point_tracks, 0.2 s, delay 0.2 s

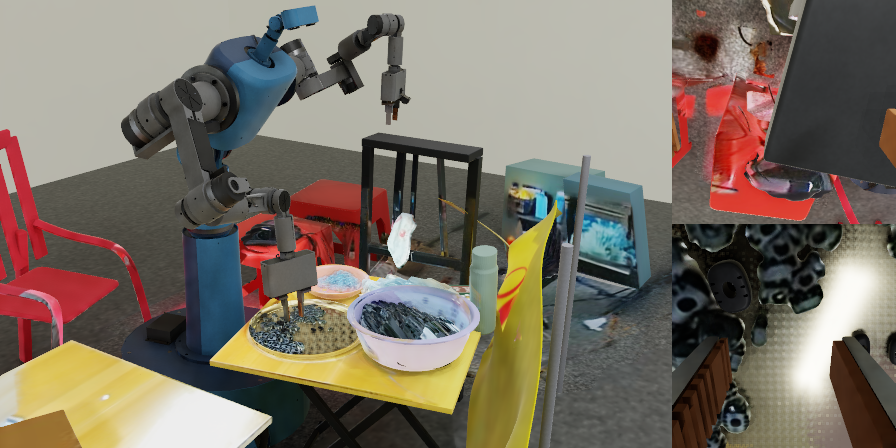R -105 225 1837, 9 96 25, 83 -21 52, 33. L 178 -336 2333, -2 94 34, -34 31 -89, 68. Camera 895, 0 -94 -34
0: (289.1, 268.5, 1.807)
1: (285.0, 316.8, 1.823)
2: (303.2, 310.9, 1.851)
10: (393.8, 80.6, 2.293)
11: (388.1, 121.0, 2.294)
12: (395.5, 116.0, 2.373)

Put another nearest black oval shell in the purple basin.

0: (273.8, 267.6, 1.844)
1: (266.4, 313.3, 1.870)
2: (286.4, 310.4, 1.883)
10: (393.8, 80.6, 2.293)
11: (388.0, 121.1, 2.294)
12: (395.4, 116.0, 2.373)
